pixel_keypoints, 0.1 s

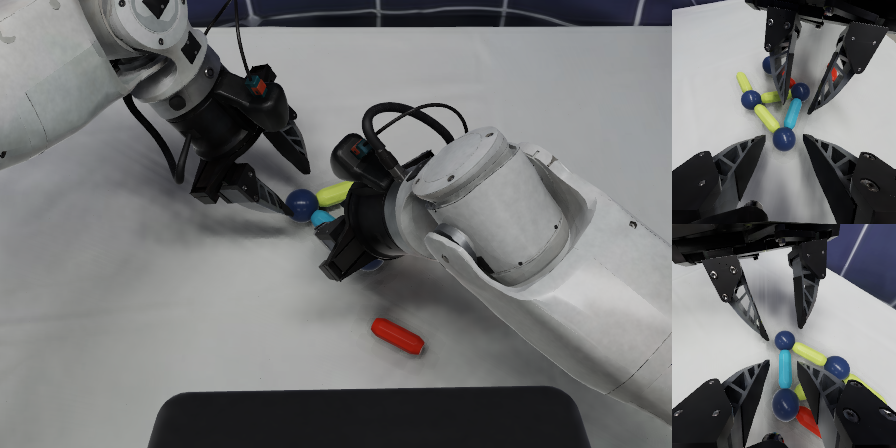R 5 -2 905, -46 3 89, 63 -69 35, 33. L -47 -37 925, 54 55 64, -35 83 -43, 47. Camera 854, -2 -46 -89

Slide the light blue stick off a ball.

R572490501491522503523471501 L380329500441488499468401501
